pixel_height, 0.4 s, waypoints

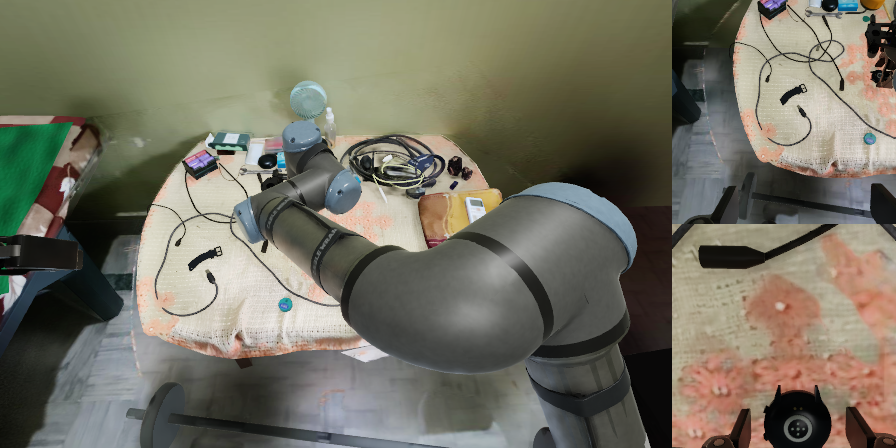R -65 749 555, 0 100 -1, 8 1 100, 67. L -324 341 213, 0 88 48, 100 -2 5, 88. Camera 762, 0 79 62, 100 0 0

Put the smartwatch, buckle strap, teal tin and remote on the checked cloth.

R310235012500499500460
